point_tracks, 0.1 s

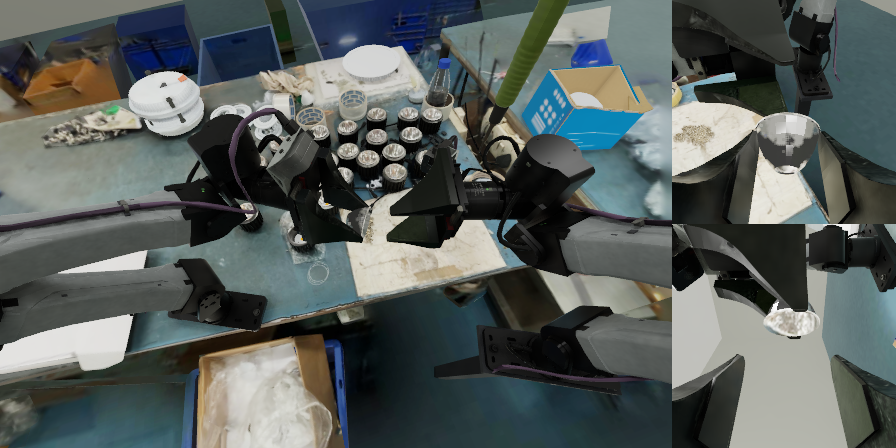R 89 -4 394, -100 0 10, 8 52 85, 70. L 35 -5 402, 95 23 -20, -30 82 -50, 47. Camera 571, -8 -51 -86
0: (483.1, 221.0, 0.382)
1: (400.5, 202.9, 0.355)
2: (393.8, 236.0, 0.432)
10: (285.7, 203.6, 0.427)
11: (353.3, 239.6, 0.385)
12: (364.9, 203.1, 0.419)

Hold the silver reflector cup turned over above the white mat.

0: (483.4, 221.1, 0.382)
1: (400.7, 203.4, 0.356)
2: (394.2, 236.4, 0.433)
10: (285.1, 201.0, 0.421)
11: (354.3, 234.8, 0.381)
12: (364.8, 201.0, 0.410)
